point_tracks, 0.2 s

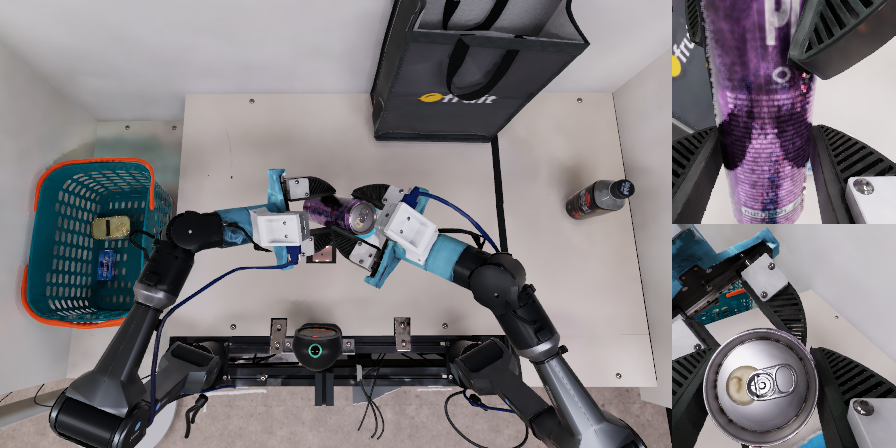R 22 -16 654, -78 -36 50, 50 -85 16, 57. L -13 -22 709, 83 -15 53, 6 98 19, 57. Camera 1095, 0 -21 -98
0: (415.5, 243.2, 0.593)
1: (337.8, 234.8, 0.647)
2: (361.2, 194.3, 0.660)
10: (264.8, 221.6, 0.645)
11: (329.8, 232.8, 0.717)
12: (327.1, 189.4, 0.702)

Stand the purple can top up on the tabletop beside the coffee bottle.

0: (414.5, 243.7, 0.595)
1: (343.6, 224.7, 0.653)
2: (354.3, 206.3, 0.659)
10: (264.5, 222.2, 0.639)
11: (331.9, 240.1, 0.710)
12: (327.6, 181.3, 0.690)
